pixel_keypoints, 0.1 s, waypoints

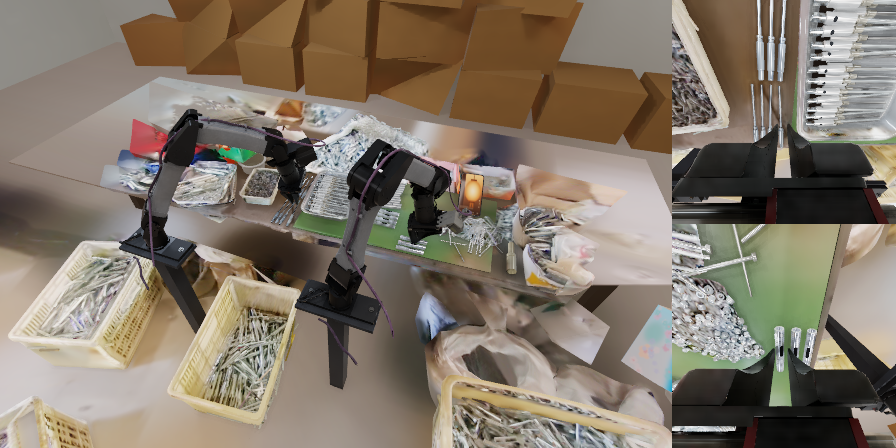R 256 46 1109, 23 76 61, -32 65 -69, 20. L -142 -83 1195, 14 41 90, 96 16 -22, 14. Camera 839, 0 -71 -71

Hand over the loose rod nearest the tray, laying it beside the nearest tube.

R576476500580515498579525504 L451446508462474508456472505
